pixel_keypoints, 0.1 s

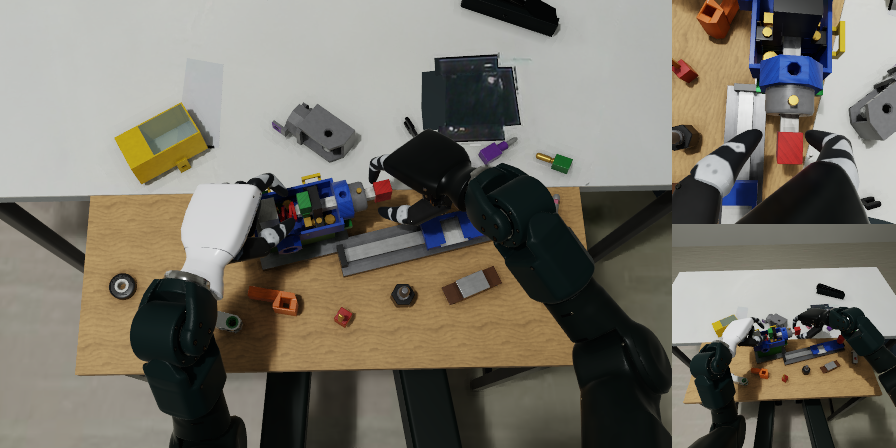R 57 -40 951, -51 33 80, -28 -94 21, 34, tips 9 69 188, 24 123 187, 7 87 132, -14 98 127, -34 112 121. L -62 -21 895, 72 -16 67, -26 -96 5, 28, tips 11 101 183, 1 136 195, 15 94 146, 37 102 140, 57 114 131. Camera 1017, 0 -29 -96

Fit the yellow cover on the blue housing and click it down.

R601400492552484492539422494i500499500r500500500 L363491495434418498453521494t499493504i499508501
